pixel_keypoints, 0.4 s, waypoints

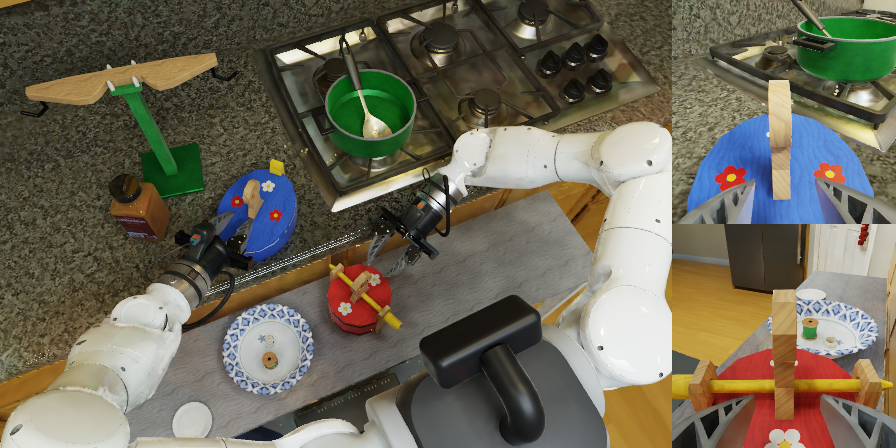R 87 85 1026, -65 76 2, -72 -62 32, 35. L -183 -13 982, 35 -59 73, 93 33 -17, 34. Camera 977, 0 -46 -89

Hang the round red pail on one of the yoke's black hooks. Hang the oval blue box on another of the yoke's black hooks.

R564525500537608499515579501 L387522542429474539407462538
